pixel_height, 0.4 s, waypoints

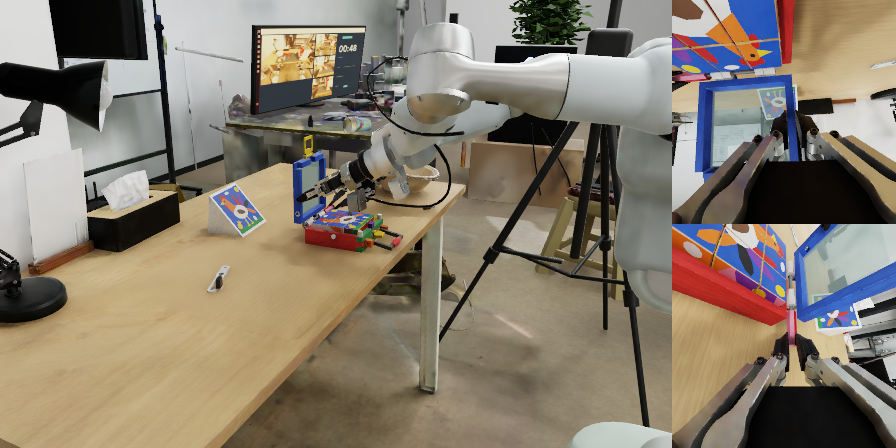R -10 445 1383, -75 52 -42, -65 -71 29, 14. L -76 376 1235, -80 49 35, -40 0 -92, 11. Camera 484, 0 33 94, 100 0 0

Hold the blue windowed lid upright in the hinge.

R331208039500500500486 L303198108500500500489
